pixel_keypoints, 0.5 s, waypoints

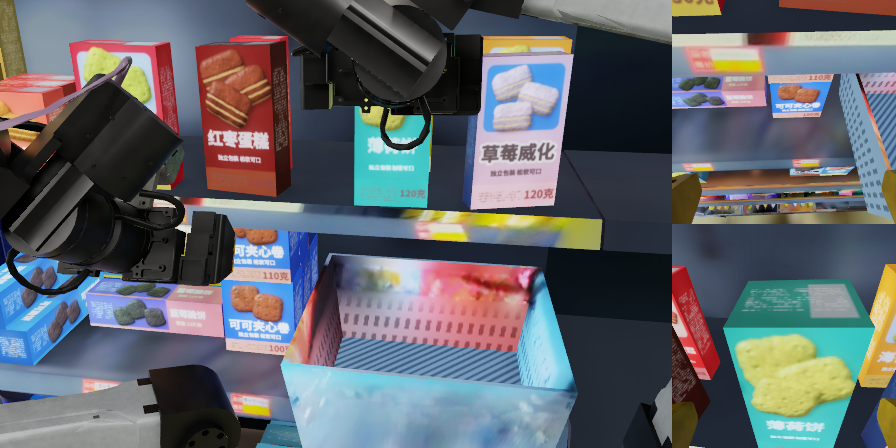R 47 -131 568, 5 -15 99, 100 1 -5, 94. L -162 27 602, 19 18 97, 98 3 -20, 94. Camera 479, -1 -93 -38

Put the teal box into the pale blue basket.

R557250517490268514620267511
